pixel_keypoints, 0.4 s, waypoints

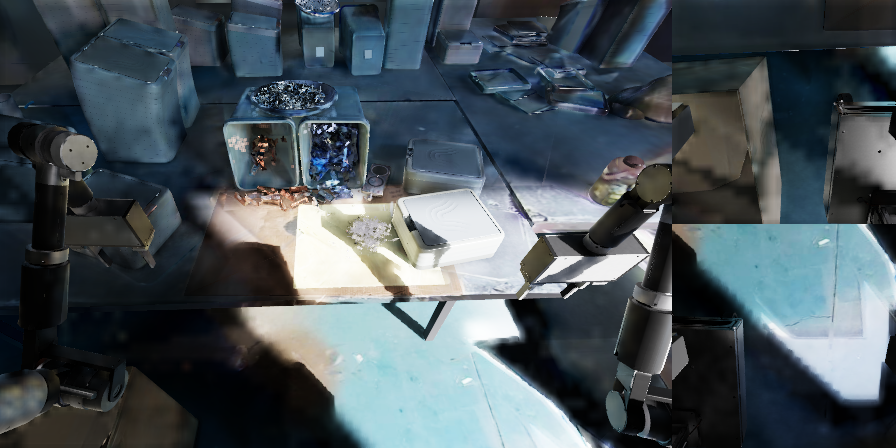R 409 136 629, 0 64 77, 100 -3 3, 82. L -431 78 666, -3 66 75, 100 2 2, 82. Base. Head 0 48. Camera 741, 1 -67 -75

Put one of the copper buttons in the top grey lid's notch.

R742553500682604500730602500 L264499500319557500270555500 B515488493 E500499
